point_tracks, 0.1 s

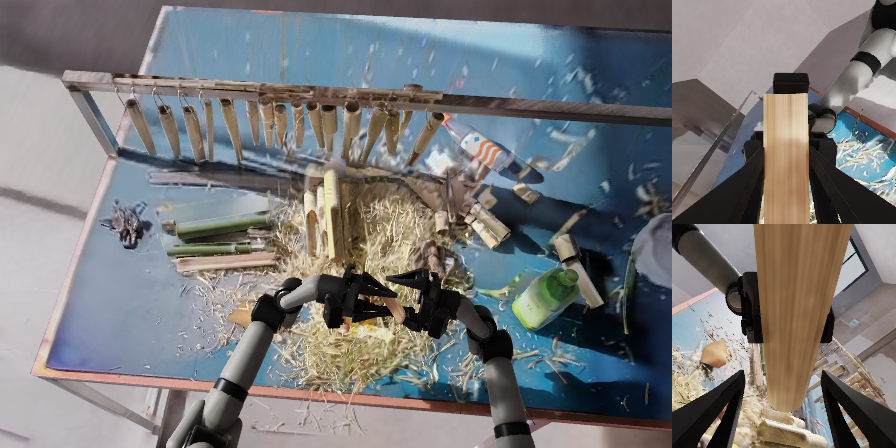R 102 137 1067, -99 -17 0, 16 -94 -32, 62. L 99 147 1019, 97 20 -16, -14 94 31, 33. Camera 1220, 0 -49 -87
0: (449.1, 304.6, 1.067)
1: (384.4, 312.9, 1.080)
2: (392.2, 275.3, 1.054)
10: (327.1, 289.5, 1.038)
11: (387.1, 316.2, 1.027)
12: (392.0, 290.4, 1.010)

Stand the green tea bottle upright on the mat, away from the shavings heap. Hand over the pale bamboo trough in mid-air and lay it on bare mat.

0: (447.3, 304.6, 1.067)
1: (384.5, 303.5, 1.074)
2: (388.3, 285.1, 1.061)
10: (329.0, 291.1, 1.038)
11: (390.1, 310.8, 1.023)
12: (392.2, 301.2, 1.017)
